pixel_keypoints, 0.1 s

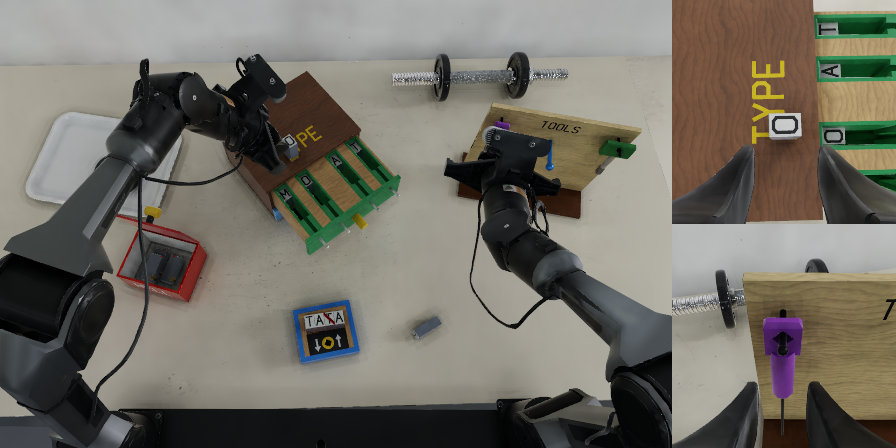R 255 -111 789, 17 -59 79, 98 19 -7, 26. L -99 -133 778, 40 6 92, 59 75 -30, 36. Camera 865, 1 -38 -92

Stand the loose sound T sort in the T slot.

R671478499641412501671424509 L403351531457397526435358527
